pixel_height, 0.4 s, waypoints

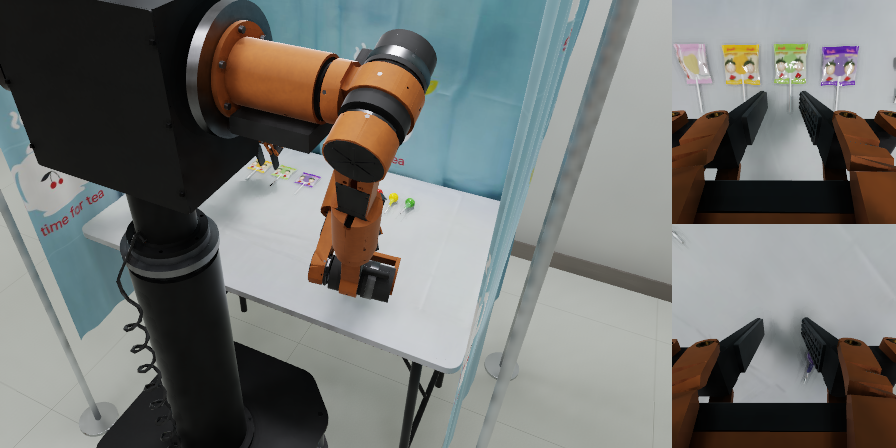R 85 838 987, 17 98 7, 39 0 -92, 44. L -176 836 1313, 12 97 23, 90 0 -44, 37. Camera 902, 1 63 78, 100 -1 0

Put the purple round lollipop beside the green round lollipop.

R354261069499527501502 L269162066500500500501
